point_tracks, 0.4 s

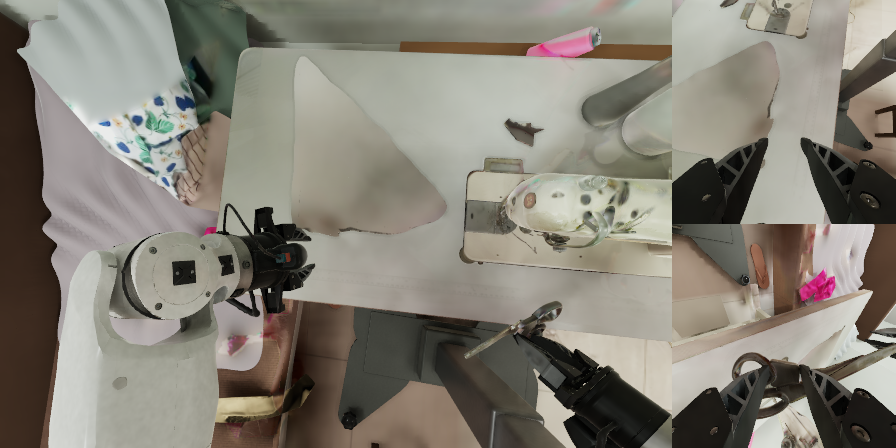R 315 182 474, -45 -44 78, -84 -8 -53, 37. L -52 49 492, 50 2 87, 13 99 -9, 40. Camera 599, -9 -9 -99
0: (618.3, 404.2, 0.381)
1: (538.1, 333.9, 0.489)
2: (520.9, 338.2, 0.459)
10: (252.0, 259.7, 0.388)
11: (307.5, 271.1, 0.489)
12: (303.1, 235.6, 0.495)

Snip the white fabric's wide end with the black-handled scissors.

0: (668.2, 385.6, 0.370)
1: (578.1, 328.5, 0.485)
2: (570.8, 325.5, 0.478)
10: (252.1, 259.7, 0.388)
11: (307.6, 271.4, 0.489)
12: (303.1, 235.3, 0.495)
